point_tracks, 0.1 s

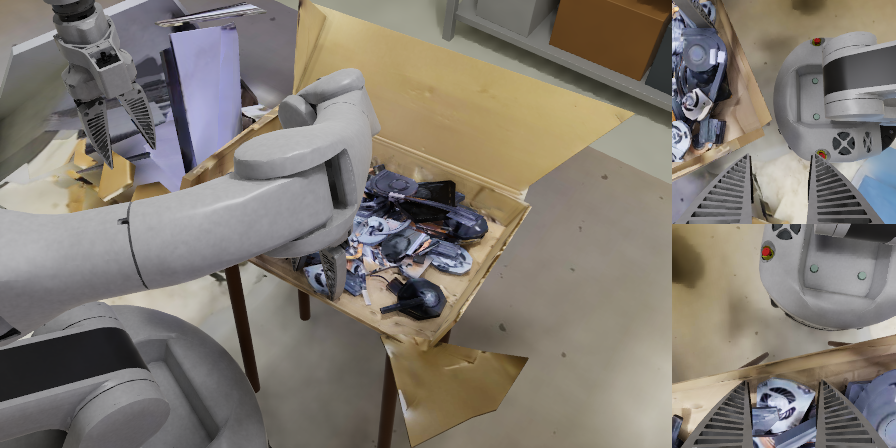R -30 86 1261, -1 68 73, -70 -53 48, 75. L -328 -118 1254, 13 73 67, -83 45 -33, 63. Camera 1124, 0 -61 -79
0: (316.5, 226.3, 1.173)
1: (338.0, 294.8, 1.238)
2: (296.7, 261.3, 1.284)
10: (104.8, 85.3, 1.174)
11: (104.7, 160.7, 1.240)
12: (153.0, 138.8, 1.268)

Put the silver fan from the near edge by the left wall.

0: (315.6, 227.8, 1.174)
1: (328.1, 288.8, 1.248)
2: (304.5, 269.5, 1.275)
10: (104.6, 85.4, 1.174)
11: (104.3, 160.9, 1.240)
12: (153.1, 138.8, 1.268)
